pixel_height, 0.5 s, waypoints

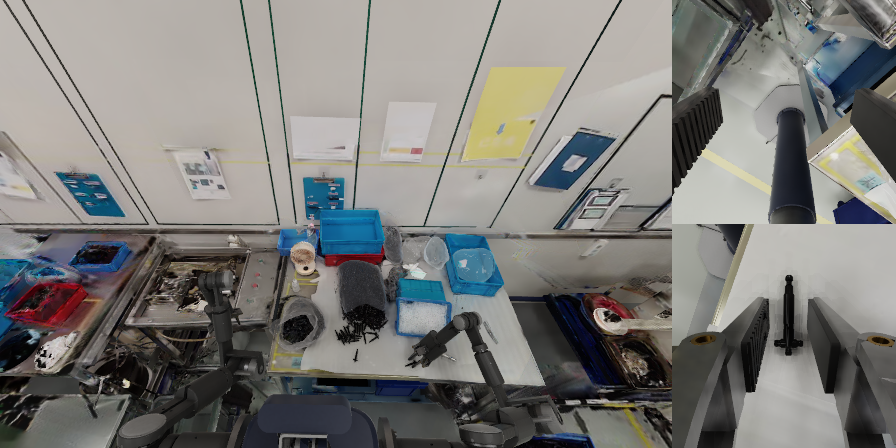R 347 1285 417, -36 93 -11, -31 -1 95, 25. L -449 1154 506, 1 100 -6, 78 3 63, 74. Camera 1315, 0 71 70, 100 -1 0

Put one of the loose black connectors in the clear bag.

R413362022500500500503 L230329161
